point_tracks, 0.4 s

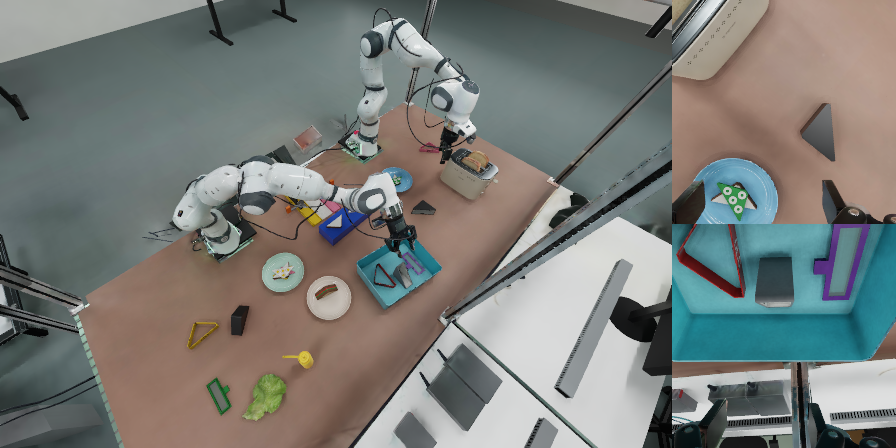R 295 117 1097, 39 88 27, 85 -46 27, 61. L 510 -324 1284, 1 55 84, -13 83 -54, 84. Camera 1204, 0 -55 -83
0: (397.5, 226.9, 1.065)
1: (399.4, 257.0, 1.087)
2: (414.5, 247.5, 1.108)
10: (449.4, 137.0, 1.184)
11: (441.9, 164.9, 1.256)
12: (440.0, 150.1, 1.312)

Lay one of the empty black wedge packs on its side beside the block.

0: (397.5, 226.9, 1.065)
1: (399.3, 257.0, 1.087)
2: (414.5, 247.4, 1.108)
10: (435.8, 169.2, 1.271)
11: (429.8, 193.6, 1.343)
12: (427.2, 178.5, 1.400)
